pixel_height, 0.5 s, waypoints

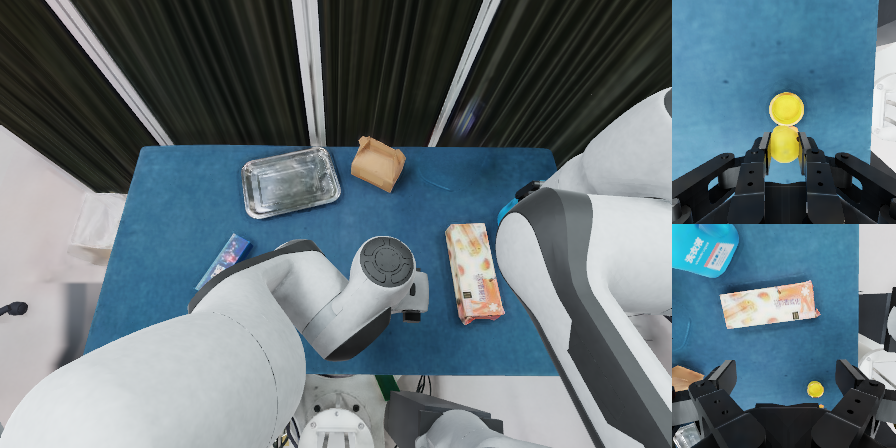R 280 541 179, 1 100 2, -9 2 -100, 85. L 59 756 122, 0 100 -1, -9 -1 -100, 23. Camera 867, -1 93 38, 100 1 0

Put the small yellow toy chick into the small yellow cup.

L375309107500500500477
